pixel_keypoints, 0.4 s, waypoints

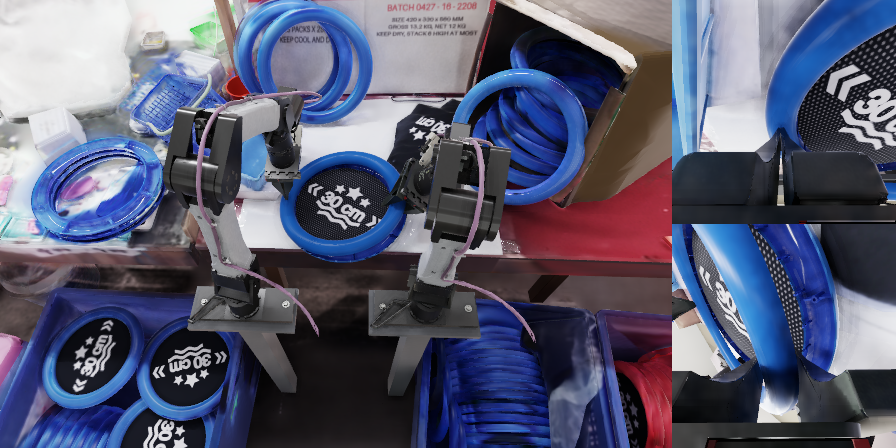R 127 -44 980, -55 15 82, 75 51 42, 30. L -118 -74 1011, 4 46 89, 100 4 -6, 0. Camera 853, -4 -54 -84

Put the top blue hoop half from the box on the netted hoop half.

R592454500545460497565482503 L443411500455455500447454500
